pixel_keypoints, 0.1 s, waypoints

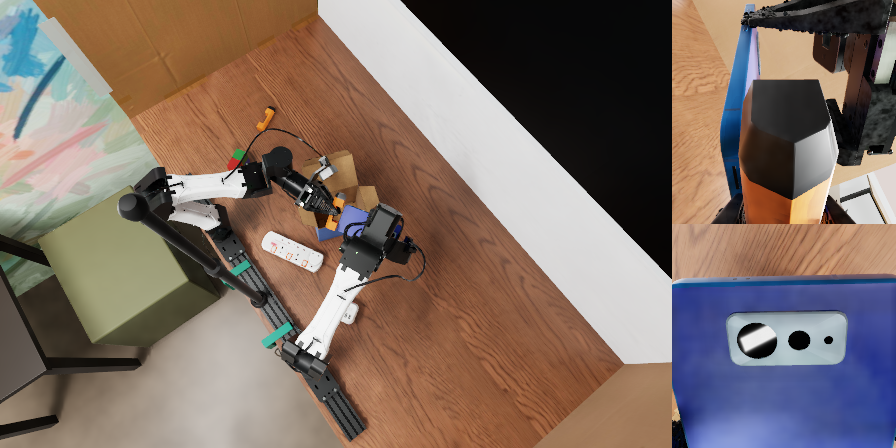R 104 22 1088, 18 -17 97, -34 91 22, 76. L -4 -35 1096, 82 57 -11, -24 17 -95, 21. Camera 1349, 1 -31 -95

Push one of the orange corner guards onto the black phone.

R536528502544498506537528497 L462443510498483524499481505
